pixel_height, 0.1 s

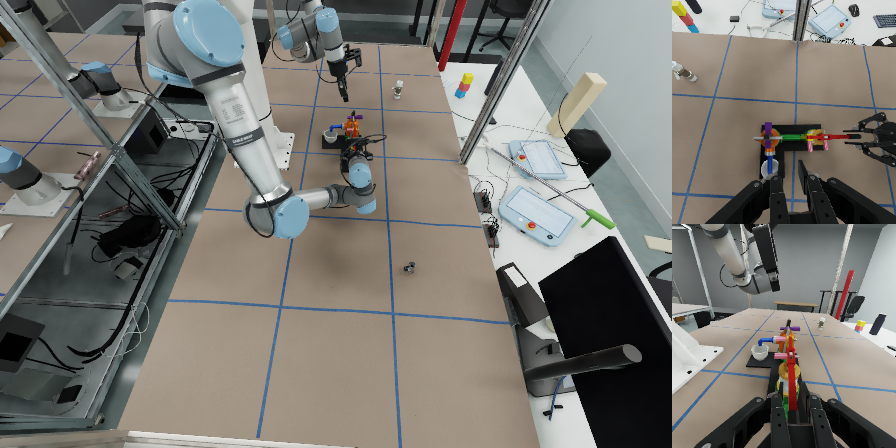R 98 860 968, 2 44 90, 100 -5 0, 30. L 52 719 1156, 26 97 0, 1 0 -100, 26. Camera 1009, 1 83 56, 100 -1 0

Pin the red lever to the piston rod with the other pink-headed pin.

R356152162500500500499 L346097290500500500499
